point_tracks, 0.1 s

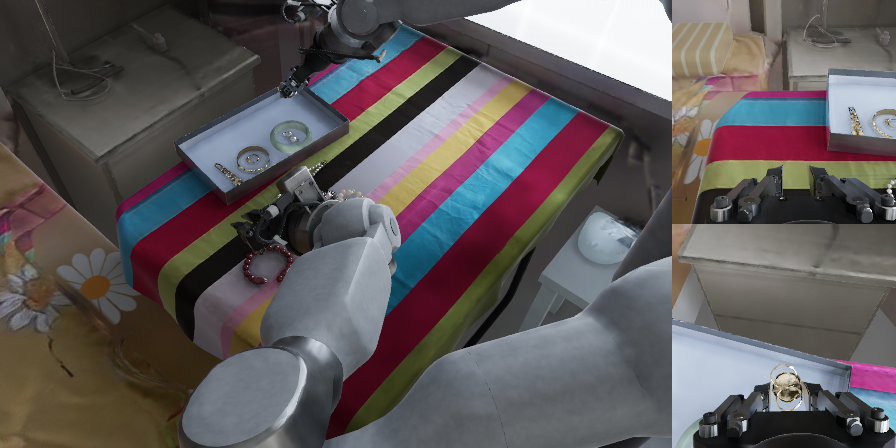R -98 -268 1202, -49 27 83, 52 -67 53, 27. L -154 -4 955, -61 -8 79, 67 -59 46, 21. Camera 841, 0 -62 -79
0: (315.1, 61.4, 1.103)
1: (280.9, 97.2, 1.190)
2: (293.9, 84.4, 1.214)
10: (280.0, 227.4, 0.860)
11: (249.2, 213.9, 0.965)
12: (230.1, 228.9, 0.946)

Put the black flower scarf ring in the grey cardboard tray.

0: (314.3, 73.6, 1.127)
1: (281.7, 107.3, 1.215)
2: (293.2, 95.9, 1.237)
10: (280.0, 227.6, 0.861)
11: (249.3, 214.0, 0.965)
12: (230.2, 229.0, 0.946)
